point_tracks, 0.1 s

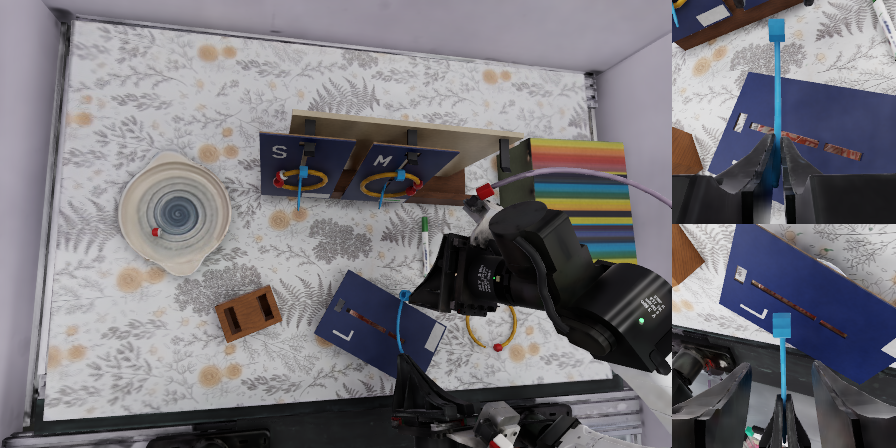R 134 105 538, -53 2 84, 83 18 52, 37. L 108 207 546, -4 -92 40, 83 19 52, 4. Camera 702, 19 -12 -97
0: (501.5, 309.7, 0.437)
1: (412.9, 293.7, 0.524)
2: (440.0, 296.7, 0.553)
10: (418.7, 456.3, 0.498)
11: (413.7, 362.4, 0.552)
12: (402.0, 362.6, 0.540)

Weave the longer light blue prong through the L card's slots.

0: (498.6, 307.7, 0.440)
1: (411.0, 292.7, 0.527)
2: (438.5, 295.9, 0.557)
10: (418.6, 456.3, 0.498)
11: (412.7, 362.4, 0.551)
12: (403.0, 362.6, 0.541)
